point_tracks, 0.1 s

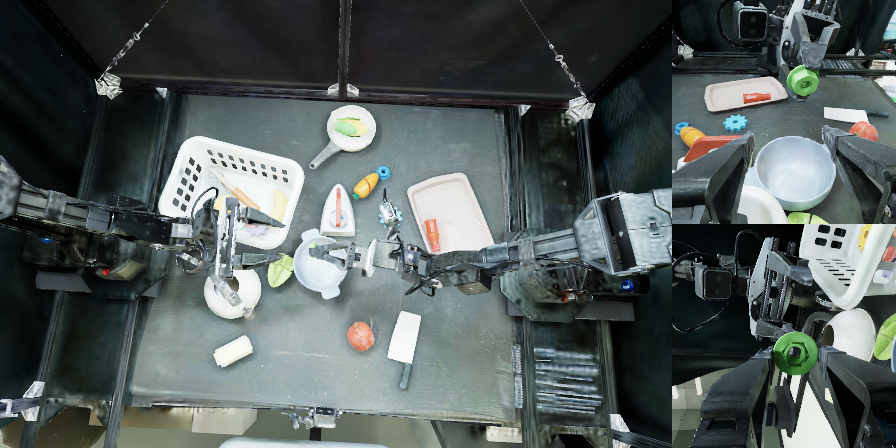R -36 51 786, -97 -18 19, 17 9 98, 31. L -108 32 807, 100 6 7, -4 94 -33, 53. Camera 962, 0 -26 -97
0: (380.9, 264.3, 0.763)
1: (313.6, 251.2, 0.761)
2: (319.6, 252.0, 0.811)
10: (214.3, 236.9, 0.798)
11: (277.2, 259.7, 0.795)
12: (280.3, 222.5, 0.819)

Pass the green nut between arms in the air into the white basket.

0: (382.0, 268.5, 0.778)
1: (317.6, 251.0, 0.777)
2: (321.1, 253.1, 0.817)
10: (216.8, 238.5, 0.805)
11: (278.7, 260.9, 0.796)
12: (281.9, 223.0, 0.816)
